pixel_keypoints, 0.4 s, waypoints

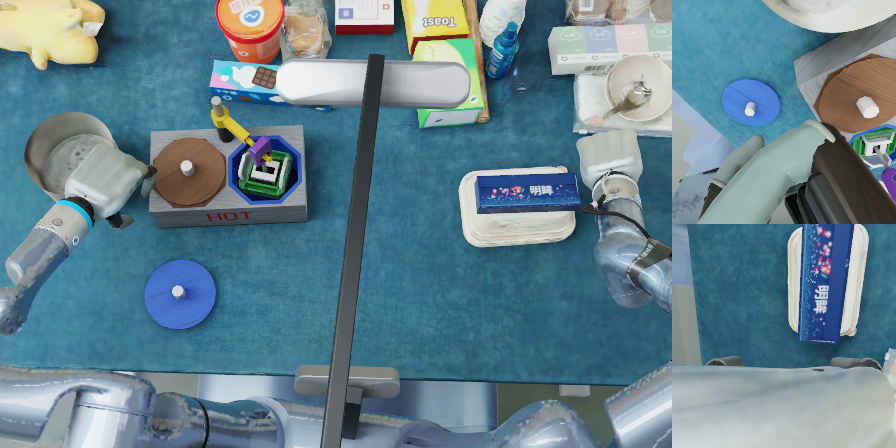R 387 -49 1243, 1 49 87, -5 -87 49, 89, tips -20 81 137, -27 157 136, -31 81 85, -49 78 81, -63 79 64. L -298 -27 1245, 31 44 84, 46 -85 27, 36, tips 18 96 121, 36 128 136, 29 80 71, 47 78 67, 63 84 55. Camera 1356, 0 -30 -95

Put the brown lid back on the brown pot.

done
